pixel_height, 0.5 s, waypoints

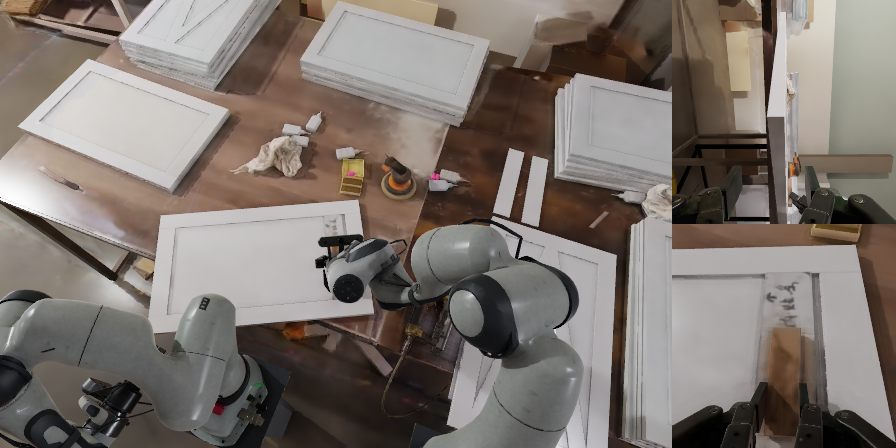R 4 1167 510, -6 81 58, 100 0 9, 29. L -506 1196 236, 45 0 89, 0 -100 0, 56. Camera 1203, 0 88 47, 100 0 0

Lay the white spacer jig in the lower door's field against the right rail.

R341258032498501500485 L157349007500500500499
